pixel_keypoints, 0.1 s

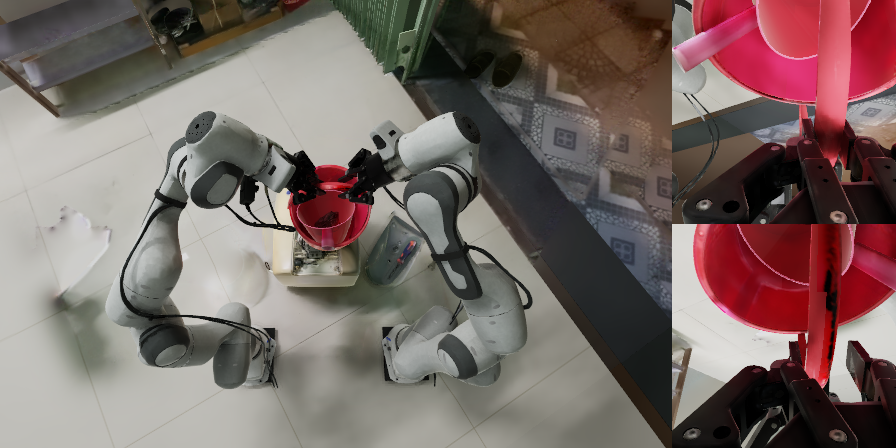R 18 -89 902, -64 25 73, 1 95 -31, 38. L -39 -89 908, 59 24 77, -2 -95 31, 20. Camera 1564, 3 -31 -95

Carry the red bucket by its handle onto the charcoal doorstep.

R540423508505442501506454514 L451421500484441497484452503
